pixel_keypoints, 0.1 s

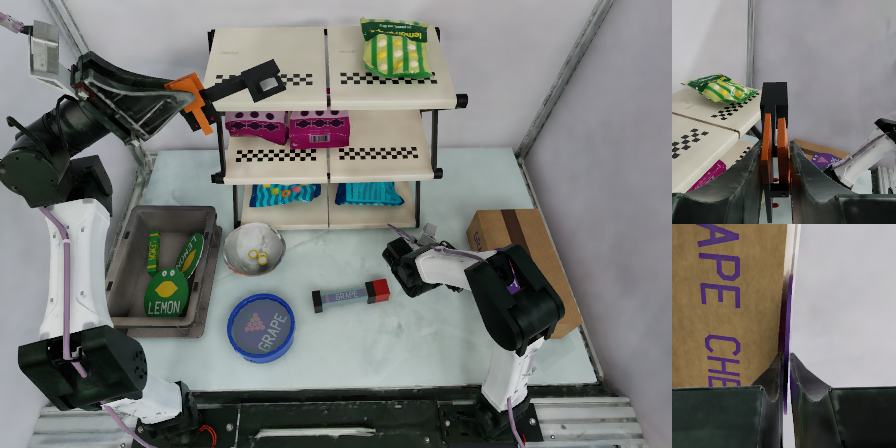R 337 97 925, 86 -29 41, 14 -64 -75, 4. L -207 -175 540, 86 -51 -9, 36 71 -60, 17. Camera 925, 1 -56 -83

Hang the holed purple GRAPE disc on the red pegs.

R608581453643558466647552471 L271373500345308509344297490
